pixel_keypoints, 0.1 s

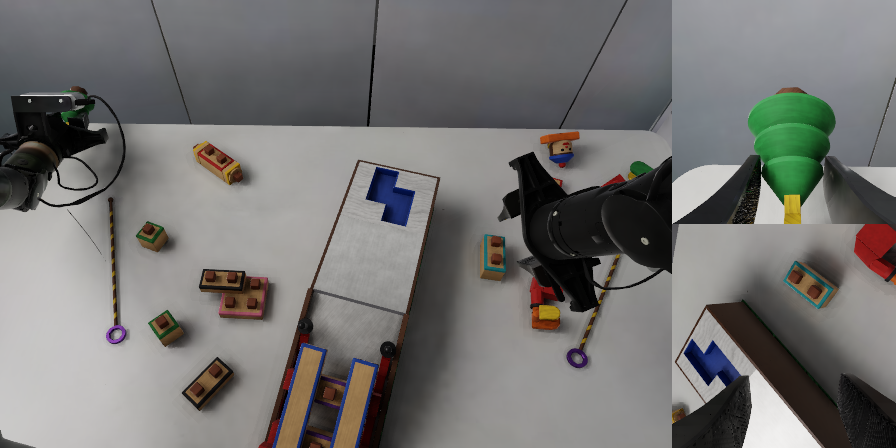R 214 15 565, -8 11 99, 36 93 -8, 50. L -470 -184 868, -7 -60 80, 100 -8 3, 35. Camera 665, 0 -58 -81

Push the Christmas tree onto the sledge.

R744502500674481500695560500 L237344449278310465254313465
